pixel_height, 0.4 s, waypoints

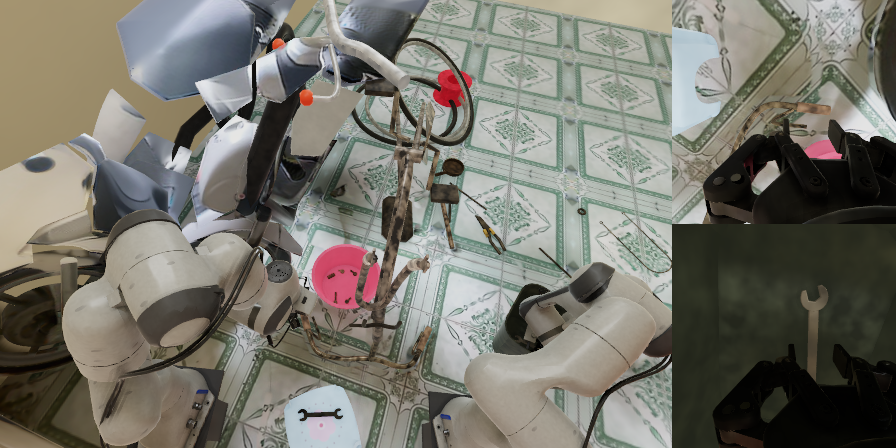R 787 1375 340, 0 100 0, 51 0 86, 48. L -124 1136 371, 0 100 0, -40 0 92, 48. Camera 1395, 2 84 54, 100 -2 0

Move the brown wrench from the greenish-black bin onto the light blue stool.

R536346019500498500501 L291316259500500500499
